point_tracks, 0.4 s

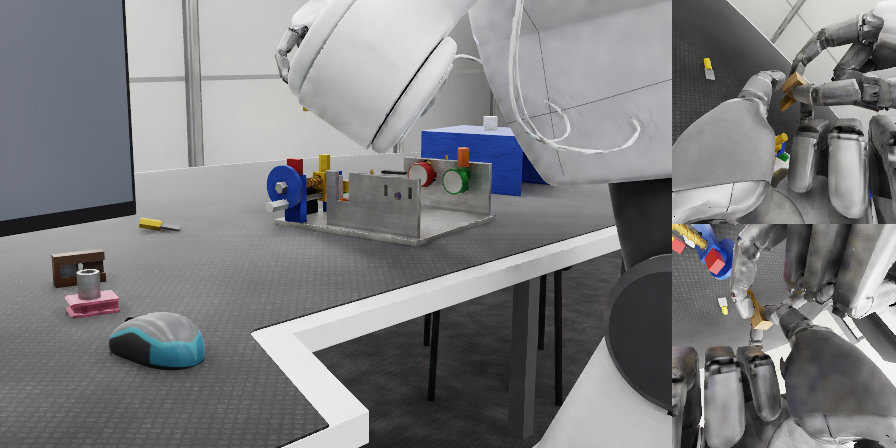R -46 -202 1188, -17 97 -16, 89 8 -45, 14, tips -48 -86 193, -47 -107 193, -28 -79 94, -8 -80 88, 11 -86 81. L -42 -198 1189, -87 -23 43, 46 -15 87, 29, tips -50 80 190, -48 119 191, -26 85 90, -5 87 85, 13 92 75. Camera 251, 0 -98 -20
0: (318.1, 7.6, 1.207)
1: (294.0, 84.6, 1.196)
2: (314.4, 84.7, 1.181)
3: (-0.048, -0.086, 0.193)
4: (-0.047, -0.107, 0.193)
5: (-0.028, -0.079, 0.094)
6: (-0.008, -0.080, 0.088)
7: (0.011, -0.086, 0.081)
10: (380.9, 102.2, 1.138)
11: (315.1, 88.0, 1.211)
12: (298.3, 88.1, 1.168)
13: (-0.050, 0.080, 0.190)
14: (-0.048, 0.119, 0.191)
15: (-0.026, 0.085, 0.090)
16: (-0.005, 0.087, 0.085)
17: (0.013, 0.092, 0.075)

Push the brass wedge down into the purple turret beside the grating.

0: (318.1, 7.6, 1.207)
1: (297.6, 84.6, 1.193)
2: (310.8, 84.7, 1.184)
3: (-0.048, -0.085, 0.193)
10: (383.3, 102.5, 1.137)
11: (317.9, 88.3, 1.211)
12: (299.7, 88.4, 1.164)
